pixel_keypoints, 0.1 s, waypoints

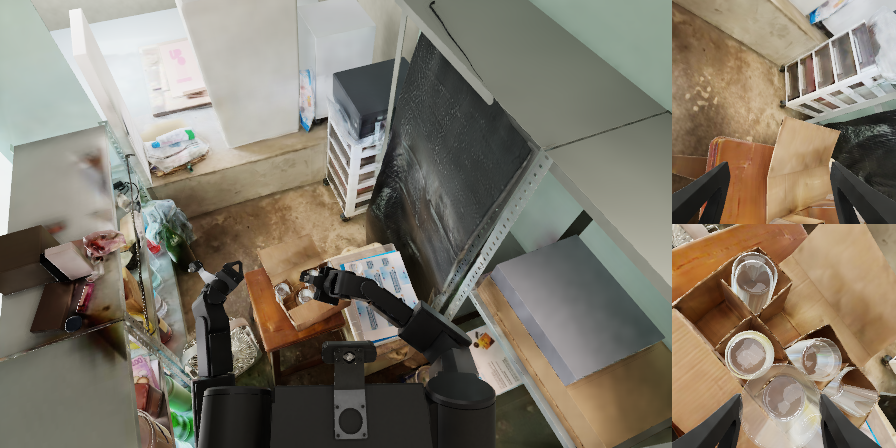R -56 191 1270, -49 14 86, 22 -93 28, 49. L -316 141 1271, 19 -45 87, 67 -58 -45, 66. Camera 1289, 2 -55 -84

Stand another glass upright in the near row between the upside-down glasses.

R500595508479609509484581507 L380603500406556499389580502
